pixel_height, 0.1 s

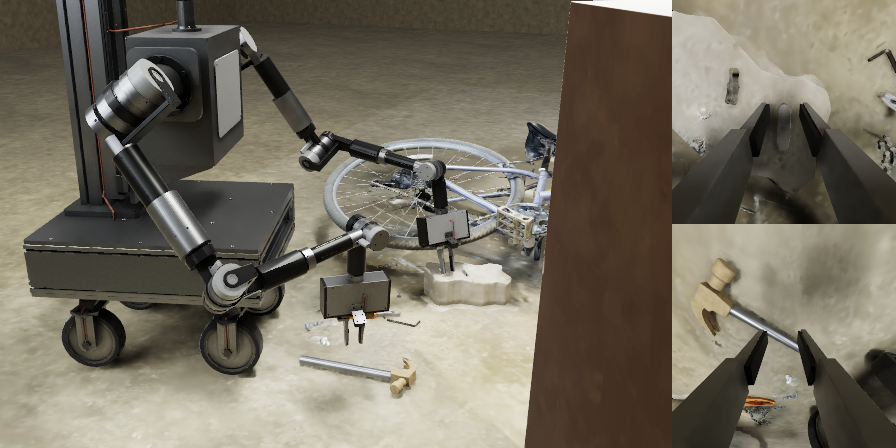R 41 840 1524, -2 99 10, -97 1 -24, 26. L 327 864 1992, 12 97 -23, -88 0 -48, 26. Camera 970, 0 34 94, 100 0 0

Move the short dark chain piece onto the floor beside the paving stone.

R354340129500501501501 L447264117500500500501
